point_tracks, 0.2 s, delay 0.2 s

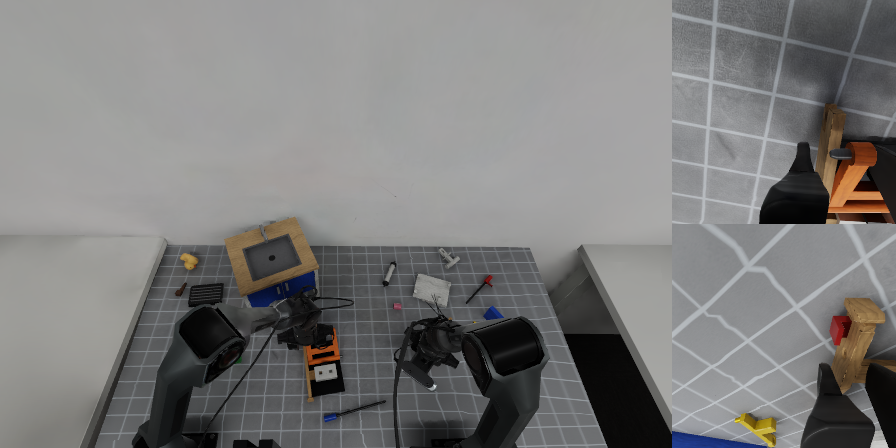R 245 338 932, 18 46 87, -77 -48 41, 29. L -77 323 949, 0 63 78, 99 -12 10, 46. Camera 965, 0 -63 -78
0: (431.2, 344.8, 0.827)
1: (436.9, 357.7, 0.922)
2: (420.6, 346.1, 0.942)
10: (304.4, 326.1, 0.856)
11: (319.7, 342.0, 0.953)
12: (295.4, 345.8, 0.946)

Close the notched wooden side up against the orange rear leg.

0: (431.1, 346.4, 0.827)
1: (436.2, 359.5, 0.922)
2: (419.8, 347.6, 0.942)
10: (303.8, 327.1, 0.856)
11: (310.7, 344.3, 0.950)
12: (303.2, 345.5, 0.948)
